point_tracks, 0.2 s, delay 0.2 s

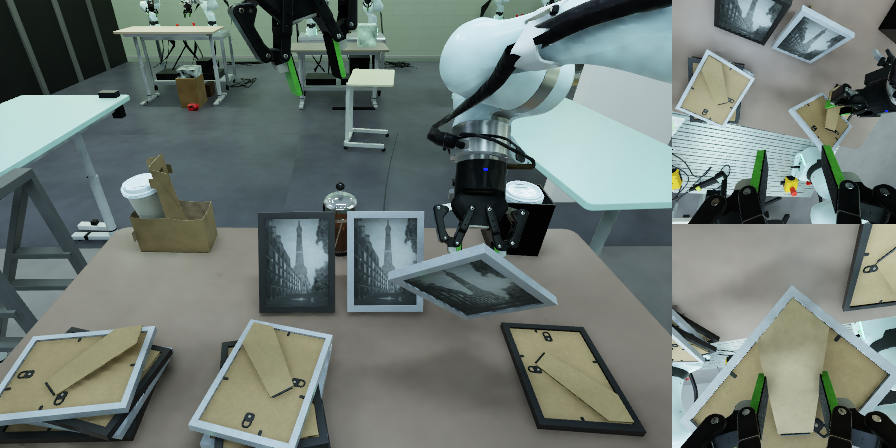R 213 67 594, -8 99 -7, 98 7 -16, 49. L -22 -171 449, 24 77 59, 87 -44 22, 53. Camera 565, 0 -84 -54
0: (479.6, 190.6, 0.602)
1: (451.8, 265.8, 0.599)
2: (498.8, 269.9, 0.588)
10: (283.8, -45.4, 0.379)
11: (343.7, 66.0, 0.457)
12: (288.6, 88.1, 0.441)

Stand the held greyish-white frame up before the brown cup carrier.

0: (467.0, 172.1, 0.570)
1: (420.6, 239.2, 0.565)
2: (438.8, 246.8, 0.548)
10: (339.9, 20.8, 0.379)
11: (376.5, 118.5, 0.472)
12: (331.9, 144.2, 0.442)
